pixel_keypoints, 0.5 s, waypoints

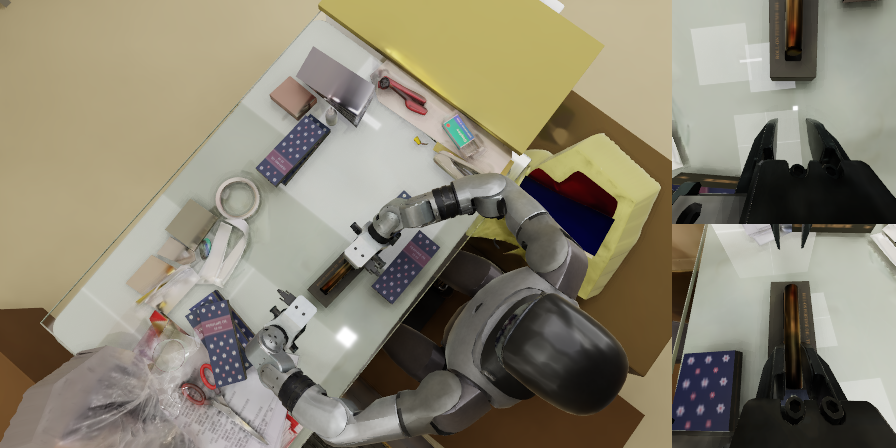R 31 86 1095, -49 60 64, -71 -70 11, 15. L -83 199 1073, 30 -15 94, 70 70 -11, 30. Camera 1131, -1 -14 -99

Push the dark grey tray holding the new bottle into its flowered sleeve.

R544511501522572501506548502 L438670500468650500454627500
